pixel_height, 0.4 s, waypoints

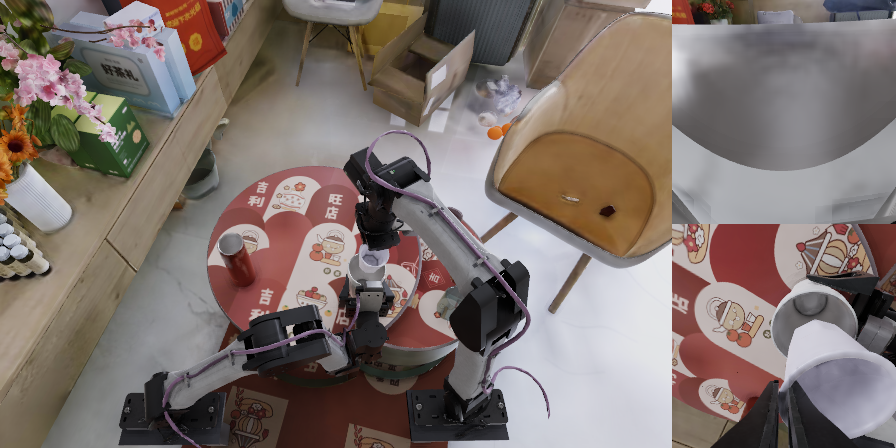R 86 746 437, -7 99 11, 25 12 -96, 5. L 85 915 423, -2 0 100, 100 1 2, 80. Camera 975, 1 84 54, 100 -2 0

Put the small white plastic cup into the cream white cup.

R363247178501500498495 L364279060500500500459
